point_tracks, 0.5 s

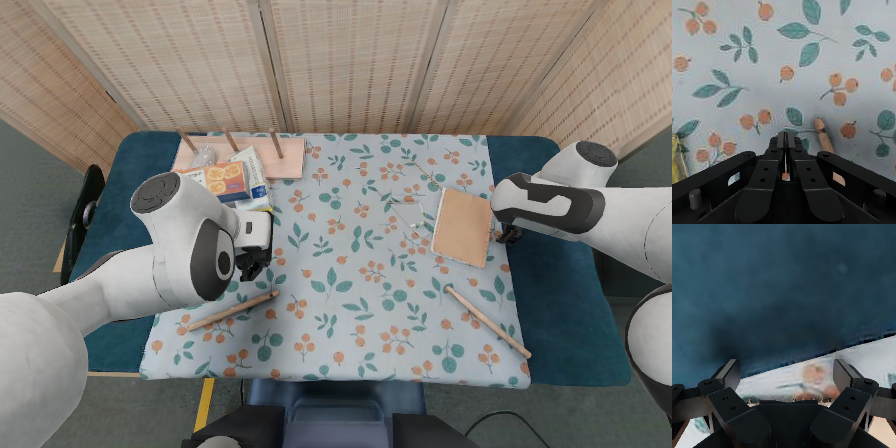R 465 6 819, 1 40 92, -34 86 -38, 85. L -167 84 670, 20 39 90, 3 92 -40, 1. Camera 766, -1 -40 -92
0: (527.5, 206.4, 0.709)
1: (504.4, 210.2, 0.838)
2: (499.9, 242.6, 0.799)
10: (236.7, 243.9, 0.562)
11: (262.7, 265.4, 0.666)
12: (263.3, 256.4, 0.674)

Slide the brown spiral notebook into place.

0: (510.6, 201.6, 0.721)
1: (489.4, 205.5, 0.851)
2: (486.3, 237.9, 0.812)
10: (236.7, 244.0, 0.562)
11: (262.7, 265.1, 0.666)
12: (263.3, 256.7, 0.674)
